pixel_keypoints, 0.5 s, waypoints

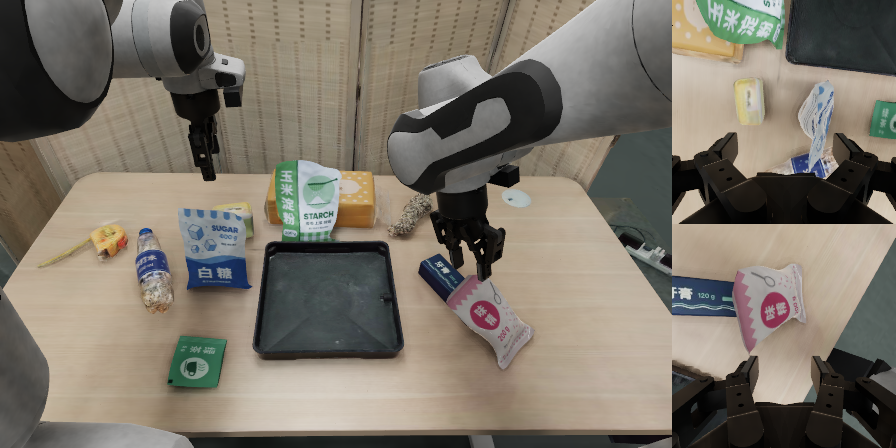R 225 69 705, 24 86 45, 52 27 -81, 48. L -233 -114 789, 1 74 67, 13 66 -74, 85. Camera 722, 3 -72 -69

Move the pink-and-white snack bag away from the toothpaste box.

R592486602597568575631572580 L376357636389454626389412616
